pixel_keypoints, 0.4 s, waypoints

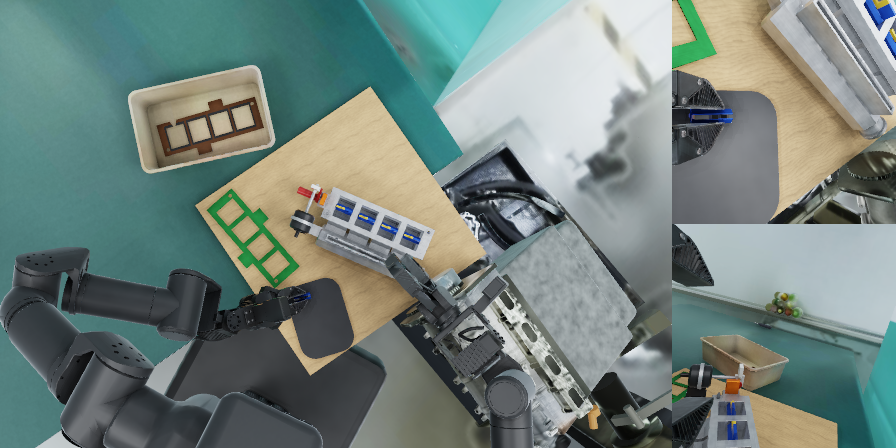R 112 56 1267, -63 -73 27, 34 5 94, 100. L -83 170 1478, 62 -12 77, 25 97 -5, 15. Camera 1532, 0 -5 -100

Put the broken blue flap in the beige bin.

R597613500548543498564543502 L427627499466619499463601498
